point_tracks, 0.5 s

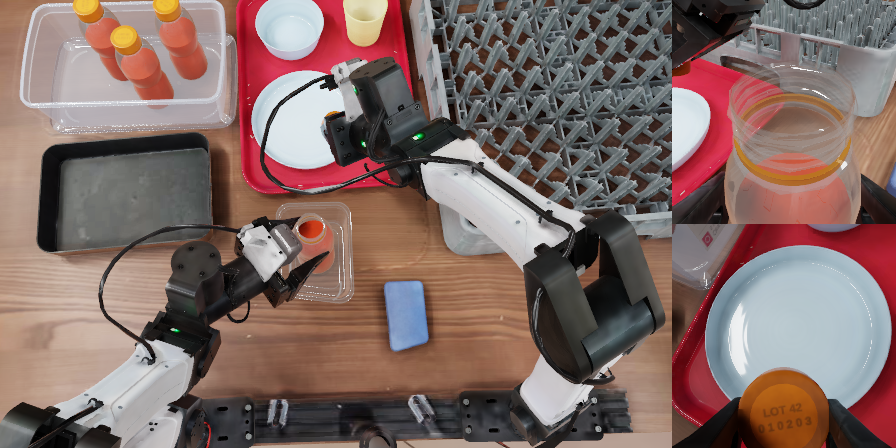R 3 -146 849, -45 -26 86, 86 -39 33, 38. L -40 23 800, 77 -46 44, 60 77 -24, 60. Camera 890, 0 -30 -95
0: (379.2, 136.2, 0.746)
1: (321.3, 132.9, 0.839)
2: (354.4, 119.9, 0.859)
10: (235.6, 283.7, 0.747)
11: (324.4, 262.6, 0.790)
12: (291.5, 219.0, 0.809)

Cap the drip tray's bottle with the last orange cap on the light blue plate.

0: (417.5, 141.5, 0.701)
1: (334.2, 165.4, 0.764)
2: (347.8, 135.4, 0.788)
10: (235.3, 292.0, 0.761)
11: (318.7, 269.9, 0.813)
12: (290.4, 234.6, 0.833)
